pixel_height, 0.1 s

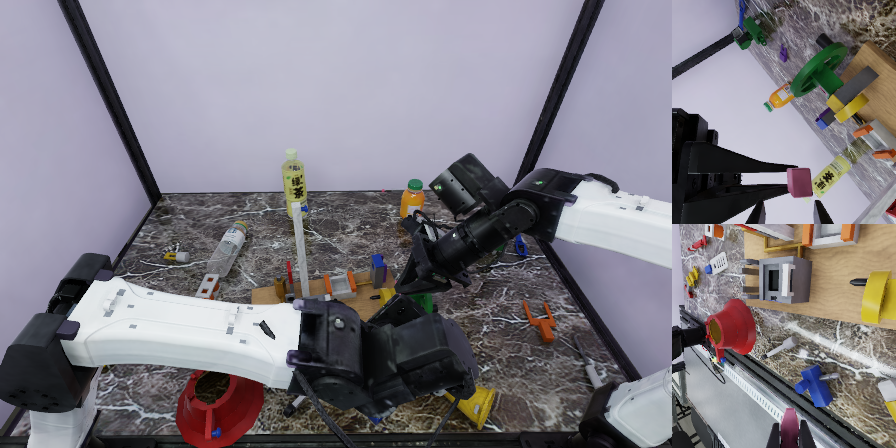R 105 448 361, -63 78 1, 77 62 16, 10. L 96 438 312, 35 45 82, -61 78 -16, 28. Camera 653, -1 65 76, 100 1 0

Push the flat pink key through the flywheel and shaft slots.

R404287204500500500490 L406311200498501502499
